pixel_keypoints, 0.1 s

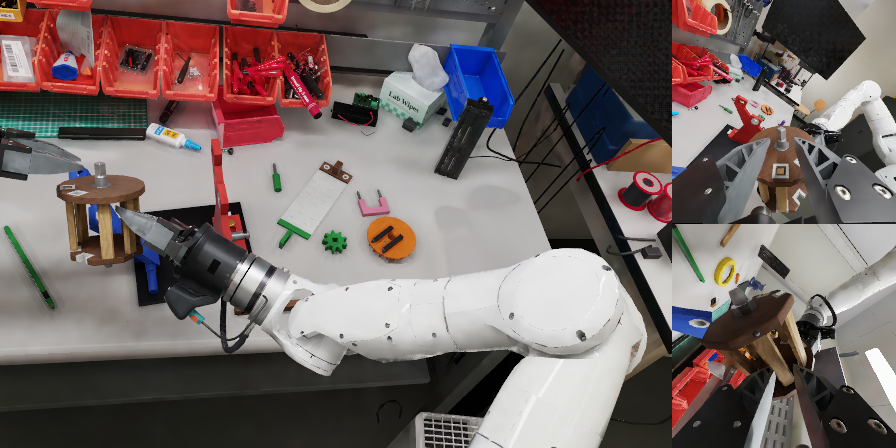R -260 -19 722, -86 -51 -5, 5 0 -100, 19. L -327 -71 704, 88 16 45, 38 34 -86, 27. Camera 858, 18 -58 -79

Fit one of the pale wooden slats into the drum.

R378549500299478487295477514 L132384496238422499236407503
